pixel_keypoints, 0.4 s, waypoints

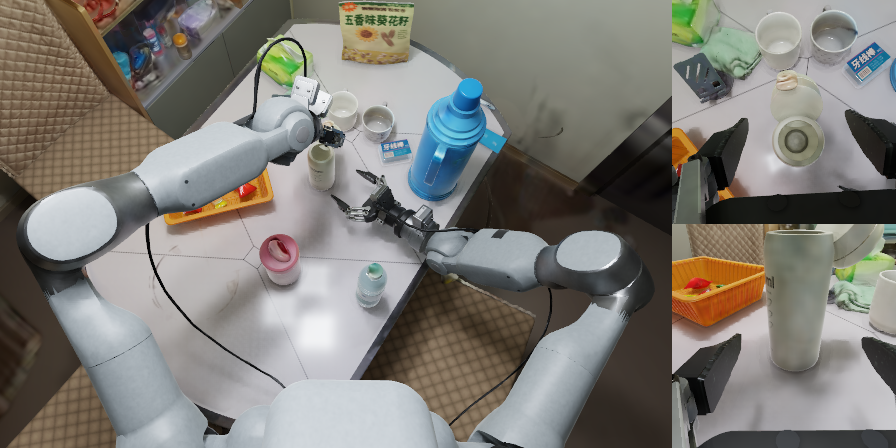R 21 -96 1184, -73 -52 44, 66 -69 28, 90. L -32 -200 1088, 17 -12 98, 93 35 -12, 75. Camera 1147, 1 -37 -93

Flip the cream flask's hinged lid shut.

R528459522475446521508399522 L479362546510379541471356542
